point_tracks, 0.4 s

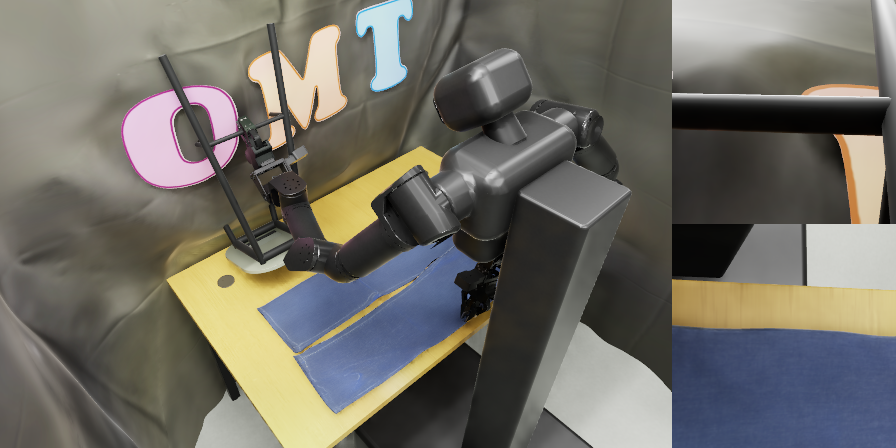R 384 268 1449, -26 85 45, -59 -51 62, 10. L -264 -287 1400, -48 -88 -3, -38 18 91, 14. Camera 1208, -7 -75 -66
0: (483.9, 282.8, 1.395)
1: (471.4, 319.0, 1.439)
2: (463.8, 312.6, 1.458)
10: (263.2, 160.0, 1.403)
11: (241.4, 124.7, 1.416)
12: (243.9, 120.3, 1.385)

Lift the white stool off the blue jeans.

0: (488.7, 285.4, 1.385)
1: (475.2, 321.1, 1.431)
2: (469.9, 316.8, 1.443)
10: (263.1, 160.0, 1.403)
11: (241.8, 123.9, 1.410)
12: (243.3, 121.3, 1.391)
